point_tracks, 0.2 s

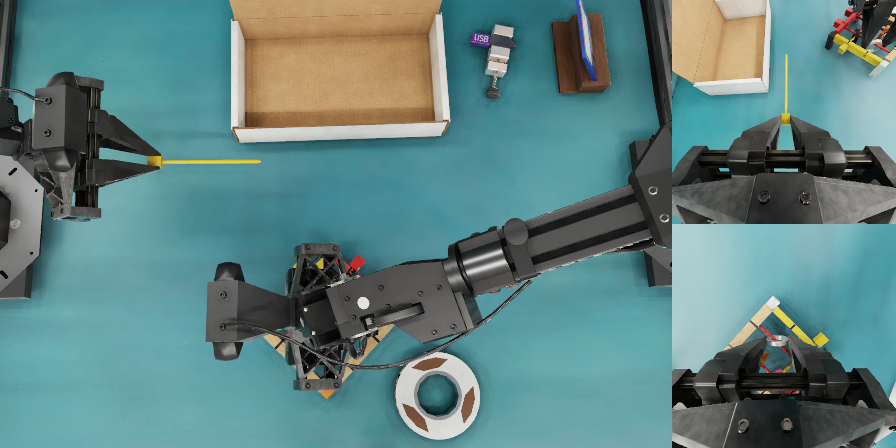R -38 113 720, -26 21 94, -1 -98 21, 31. L -220 -74 710, 74 6 67, 2 99 -12, 11. Camera 766, 0 -21 -98
0: (328.5, 312.6, 0.606)
1: (303.4, 341.5, 0.714)
2: (303.5, 297.9, 0.725)
10: (36.7, 144.7, 0.630)
11: (146.6, 173.3, 0.708)
12: (146.9, 147.4, 0.712)

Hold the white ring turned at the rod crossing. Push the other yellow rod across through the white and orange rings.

0: (327.8, 312.0, 0.603)
1: (301.5, 328.0, 0.714)
2: (301.6, 310.8, 0.718)
10: (53.3, 141.7, 0.631)
11: (158.1, 180.0, 0.709)
12: (161.7, 163.3, 0.710)
